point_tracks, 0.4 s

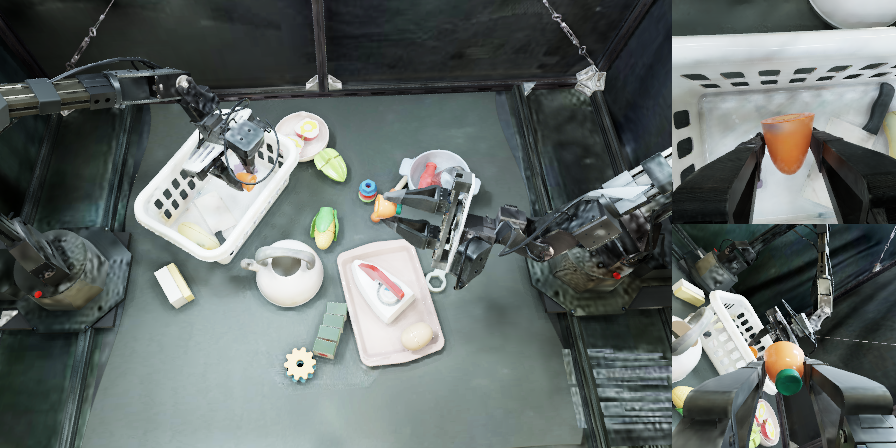R 77 -23 716, -97 -21 11, 12 -83 -54, 28. L -169 -82 901, 35 62 70, -52 75 -40, 27. Camera 862, -2 -44 -90
0: (470.0, 225.8, 0.702)
1: (385.4, 221.8, 0.728)
2: (391.2, 194.3, 0.703)
10: (209.8, 130.6, 0.817)
11: (236.7, 188.9, 0.891)
12: (252.0, 170.7, 0.910)

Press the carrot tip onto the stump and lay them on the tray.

0: (471.9, 235.1, 0.709)
1: (389.4, 226.9, 0.736)
2: (392.1, 211.0, 0.723)
10: (241.6, 129.0, 0.701)
11: (267.1, 186.4, 0.793)
12: (277.5, 169.8, 0.806)
